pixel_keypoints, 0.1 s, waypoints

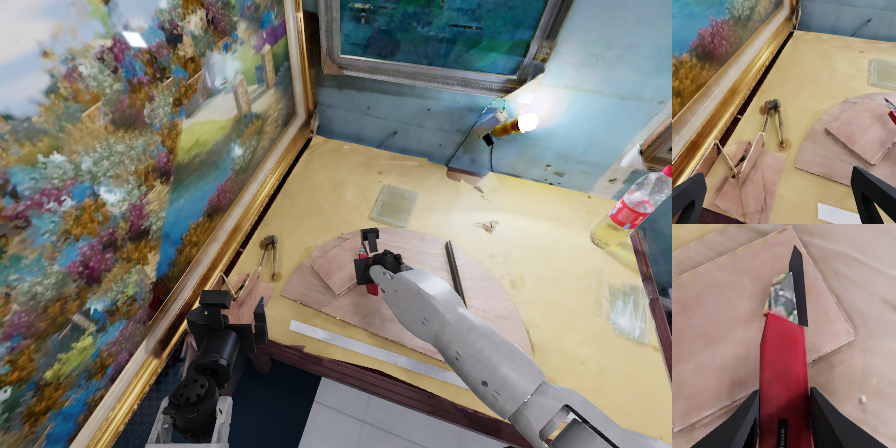R 89 124 913, -11 12 99, 98 -13 13, 31. L -191 155 649, 2 -50 87, 100 2 -2, 90. Base. Camera 864, 2 -63 -77

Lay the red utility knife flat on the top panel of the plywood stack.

R525549525513551524520549520 L383694502429619501377617501
